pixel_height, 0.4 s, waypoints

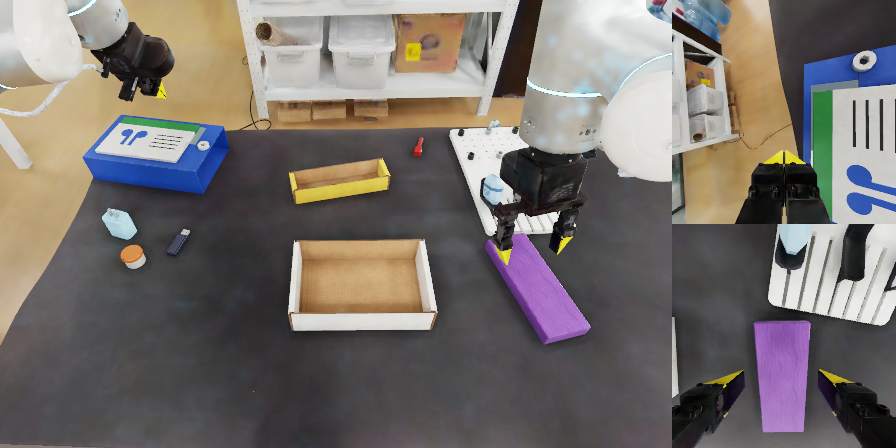R 300 541 421, 5 97 -22, 97 0 24, 84. L -370 480 789, 9 91 41, -18 42 -89, 0. Camera 595, -1 75 67, 100 1 0

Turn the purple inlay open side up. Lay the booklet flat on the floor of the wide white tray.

R525262026500500500501 L164109083500500500500
